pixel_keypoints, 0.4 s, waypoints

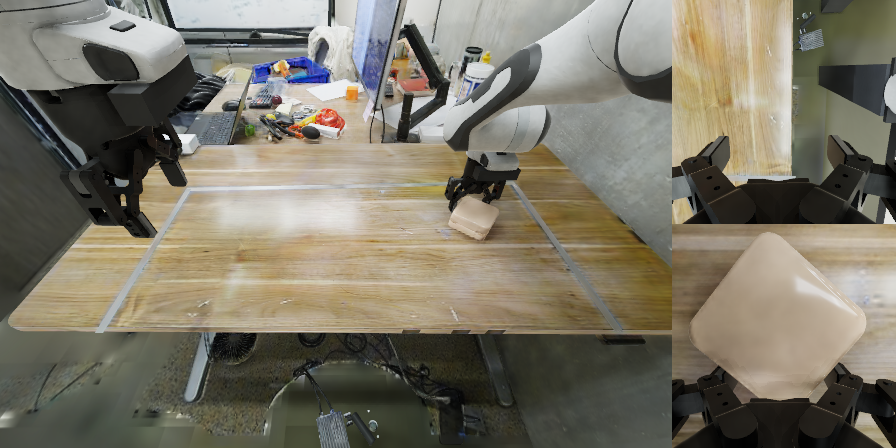R 367 -43 754, 2 79 61, -100 1 1, 75. L -218 -25 342, 0 67 74, -2 74 -67, 85. Camera 542, -1 -69 -72

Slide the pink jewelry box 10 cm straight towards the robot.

R648427475652485478615486478
